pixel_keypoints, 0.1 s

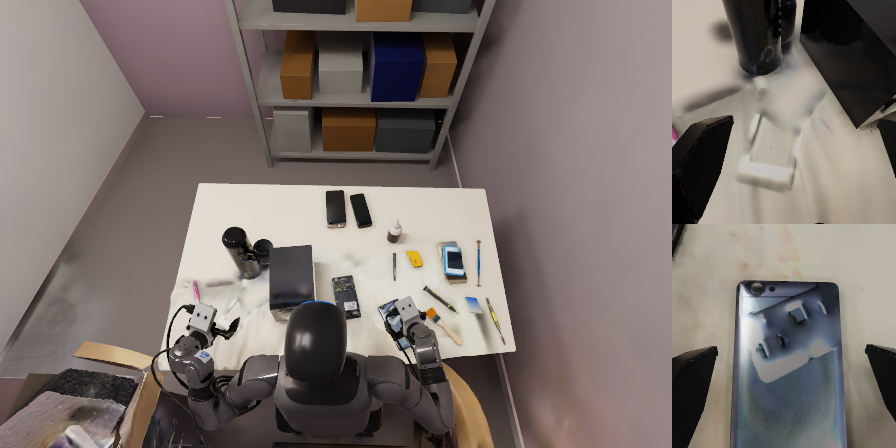R 188 279 1149, -28 -14 95, 90 -37 21, 82. L -300 241 1020, 31 -37 87, 93 31 -20, 82. Camera 1180, 0 -48 -88

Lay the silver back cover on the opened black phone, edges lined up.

R581662501547649501577628501 L360678500
